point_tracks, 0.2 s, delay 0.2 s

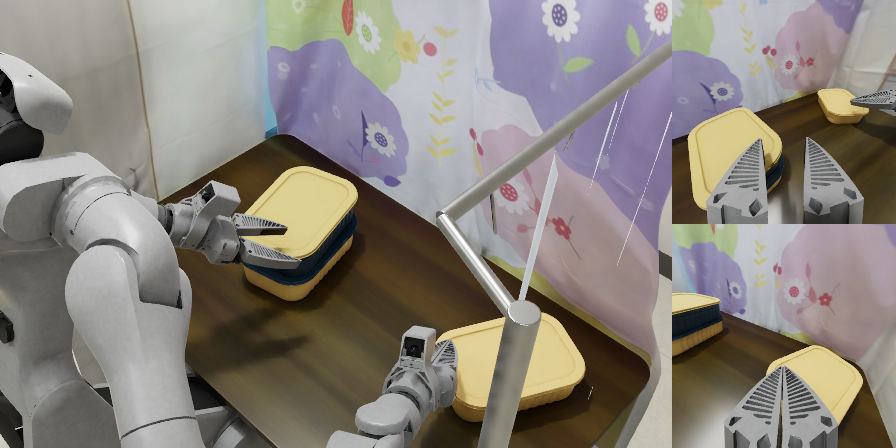R 189 210 1421, 39 -23 89, 92 11 -37, 0. L -91 40 1515, 80 18 58, 32 69 -65, 74. Camera 1255, 0 -72 -69
0: (426.8, 375.2, 1.314)
1: (441.6, 346.7, 1.425)
2: (453.1, 348.7, 1.417)
10: (228.1, 235.0, 1.446)
11: (293.1, 264.8, 1.485)
12: (278.6, 228.1, 1.546)

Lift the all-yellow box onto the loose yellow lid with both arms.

0: (428.4, 409.8, 1.284)
1: (456.2, 374.2, 1.384)
2: (467.1, 378.9, 1.374)
10: (277.5, 256.4, 1.460)
11: (339.1, 295.7, 1.475)
12: (338.3, 251.9, 1.533)
